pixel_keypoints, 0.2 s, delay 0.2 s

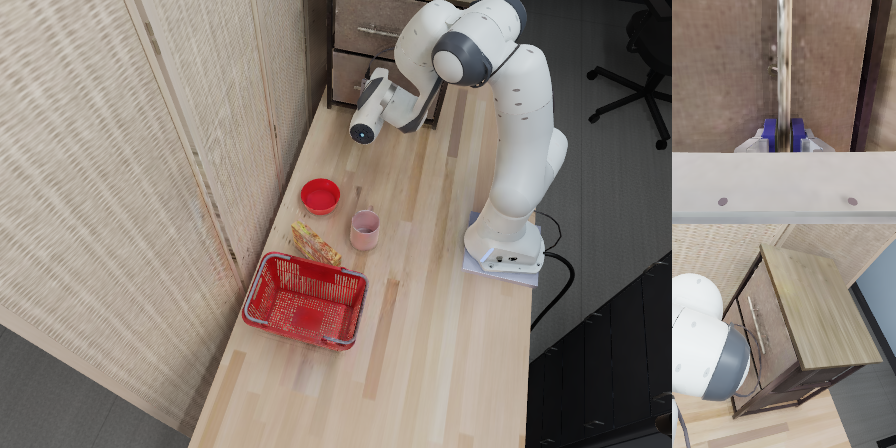R 143 -421 1534, 25 -60 76, -10 77 63, 10. Camera 1226, 0 -53 -85

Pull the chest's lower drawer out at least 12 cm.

R531355472539326476539334472
